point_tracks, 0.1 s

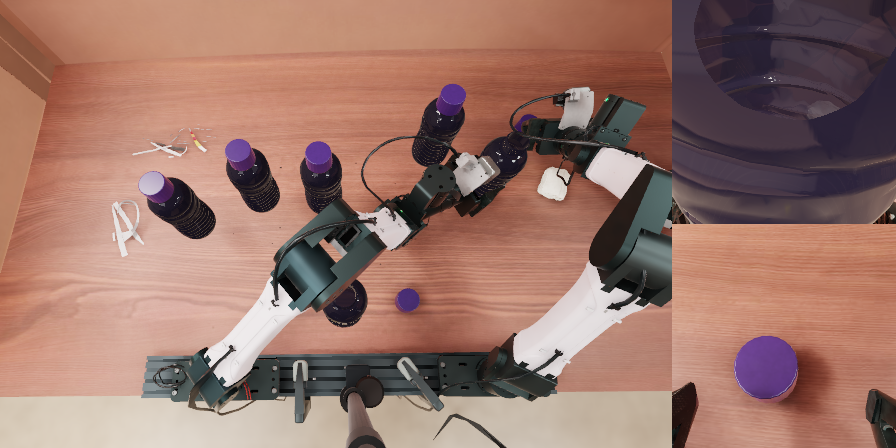R 463 -215 821, -1 -50 86, 100 -2 -1, 91. L 315 -102 773, 88 -38 29, 45 84 -30, 75. Camera 787, -2 -31 -95
0: (576.6, 144.0, 0.717)
1: (520.8, 127.3, 0.821)
2: (571.2, 126.1, 0.821)
10: (441.5, 195.5, 0.739)
11: (501.1, 193.8, 0.759)
12: (474.8, 157.1, 0.788)

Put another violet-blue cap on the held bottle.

0: (569.9, 141.9, 0.725)
1: (513.7, 125.9, 0.827)
2: (563.2, 122.7, 0.829)
10: (441.5, 195.6, 0.739)
11: (500.3, 192.7, 0.760)
12: (475.5, 158.4, 0.787)
